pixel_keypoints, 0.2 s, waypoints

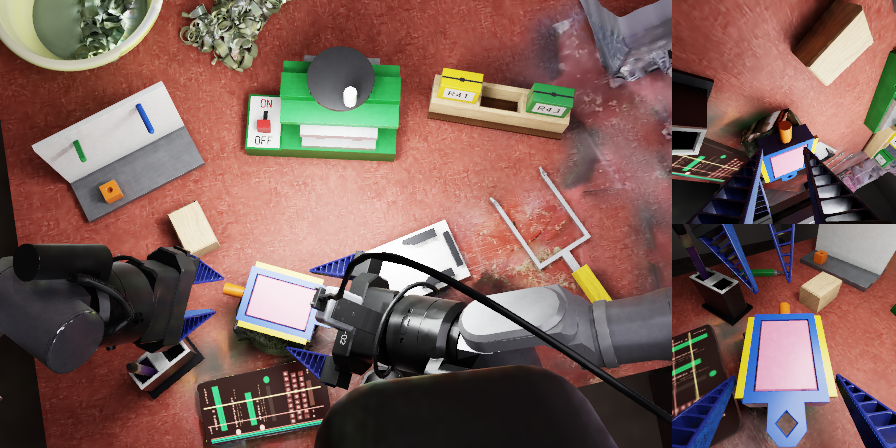R -40 110 1069, -81 -9 58, 27 -94 23, 102. L -155 88 1041, 43 0 90, 26 -96 -12, 43. Camera 1120, 0 -23 -97

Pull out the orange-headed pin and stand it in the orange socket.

R541649503450698502477557503 L316617500383572500371638500
